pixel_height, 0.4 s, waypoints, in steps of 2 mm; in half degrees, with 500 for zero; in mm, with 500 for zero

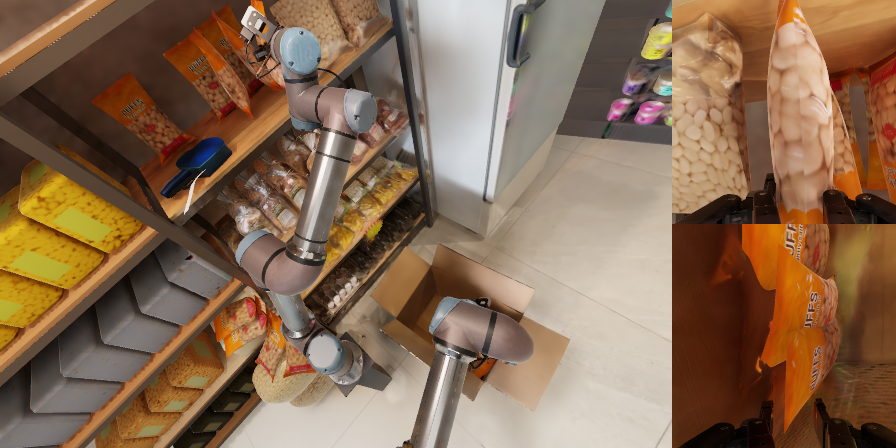R 252 1473 315, 44 90 -6, -61 34 72, 36. L -285 272 846, -45 17 88, -89 -8 -44, 30. Camera 1805, -28 78 56, 94 34 0

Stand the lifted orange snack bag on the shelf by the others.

R499330132500500500499 L273044765501500500534
